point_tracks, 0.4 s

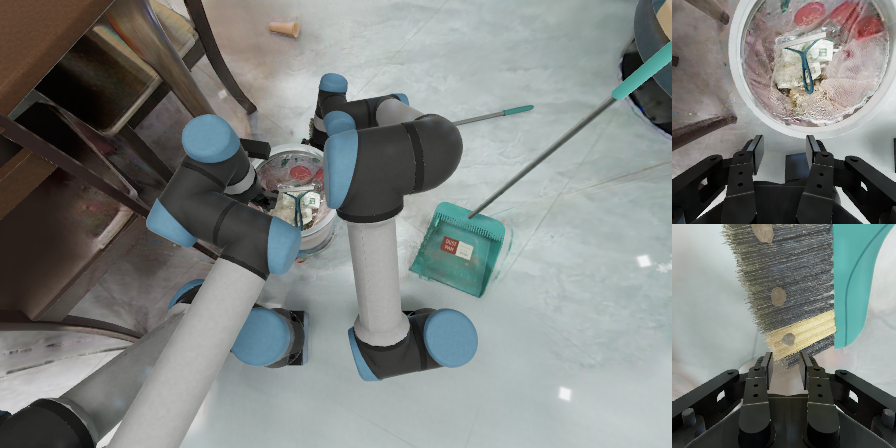R -56 -195 1165, -18 63 76, 97 23 3, 28. L -183 -43 799, 2 30 95, 98 17 -7, 42. Camera 1139, -1 -31 -95
0: (324.4, 134.8, 1.074)
1: (311.8, 163.0, 1.164)
2: (326.0, 166.5, 1.165)
10: (240.4, 183.5, 0.685)
11: (268.4, 207.2, 0.797)
12: (242.0, 202.8, 0.801)

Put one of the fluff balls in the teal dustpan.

0: (324.6, 139.6, 1.097)
1: (312.3, 167.0, 1.187)
2: (326.3, 170.4, 1.189)
10: (240.6, 183.4, 0.685)
11: (268.4, 207.3, 0.797)
12: (242.0, 202.8, 0.802)
